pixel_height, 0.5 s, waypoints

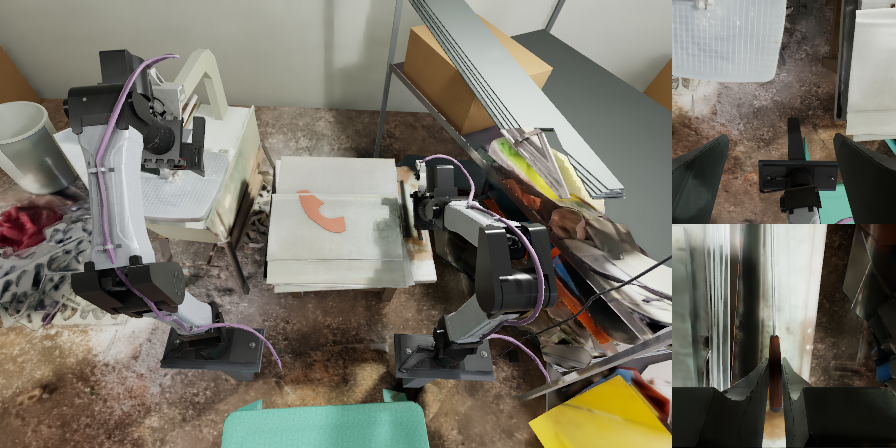R 249 845 506, -5 84 54, 100 0 8, 10. L -302 568 460, 0 88 48, 100 1 -1, 87. Camera 879, 2 86 51, 100 -2 0

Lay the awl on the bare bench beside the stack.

R420232013492503500515 L179169311
